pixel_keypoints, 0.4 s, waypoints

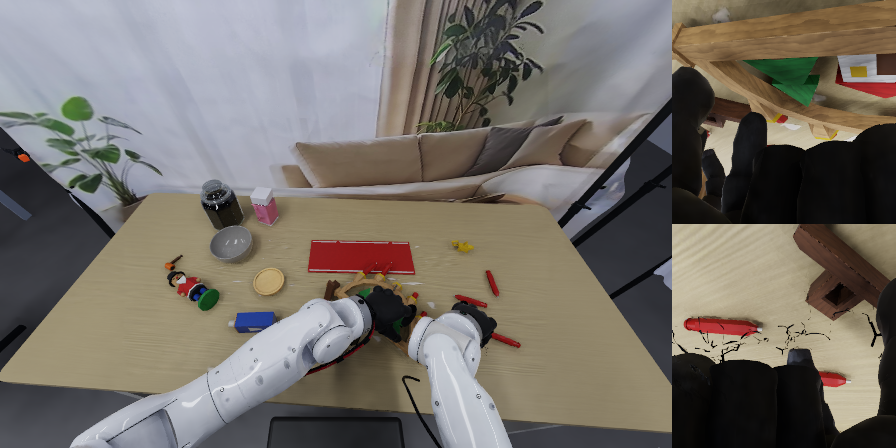R 302 269 634, -9 48 87, -93 28 -25, 52, tips -3 -113 210, 11 -175 202, -4 -128 129, 4 -129 100, 23 -132 101. L 159 259 630, 50 82 27, 54 -54 64, 26, tips -14 142 195, -3 170 186, -21 138 96, -6 135 87, 10 128 81. Camera 708, -1 -67 -74

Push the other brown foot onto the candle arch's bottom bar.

R651653500634653501608672498t500500500i500500500 L549604475573654465566672474t500500500
